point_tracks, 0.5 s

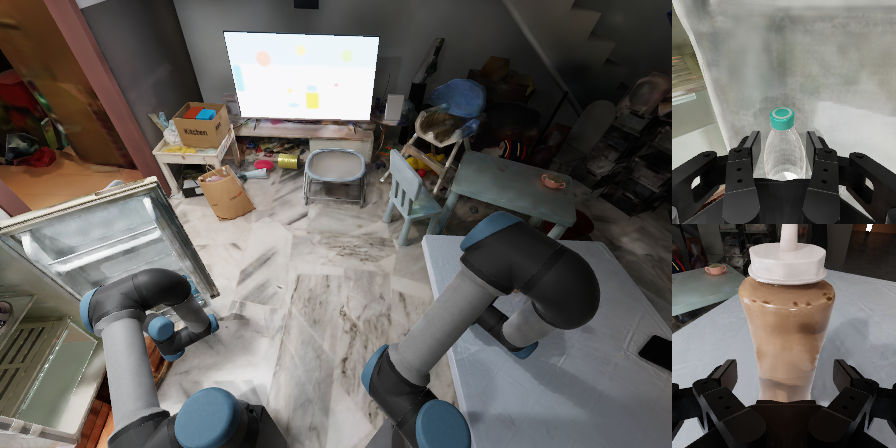R 661 182 1022, 77 4 63, 45 66 -60, 85. L -870 363 1222, -83 -8 56, 48 -61 63, 41. Camera 1678, 3 -69 -72
0: (510.1, 278.3, 0.946)
1: (511.4, 264.7, 1.054)
2: (536.4, 287.6, 0.991)
10: (142.3, 317.4, 1.155)
11: (136.0, 304.4, 1.241)
12: (122.5, 316.0, 1.203)

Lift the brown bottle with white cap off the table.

0: (510.4, 278.5, 0.951)
1: (520.1, 272.9, 1.036)
2: (527.3, 279.4, 1.017)
10: (147.4, 320.1, 1.143)
11: (140.5, 306.5, 1.228)
12: (127.1, 318.3, 1.190)
